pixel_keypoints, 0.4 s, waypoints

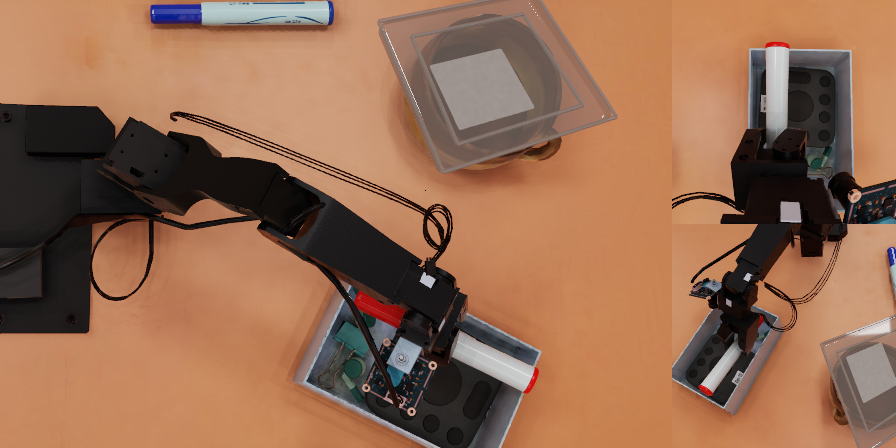R 66 80 666, 14 32 94, -42 88 -24, 17. Camera 704, 20 -13 -97

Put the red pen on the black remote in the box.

R596625539588651534577689540
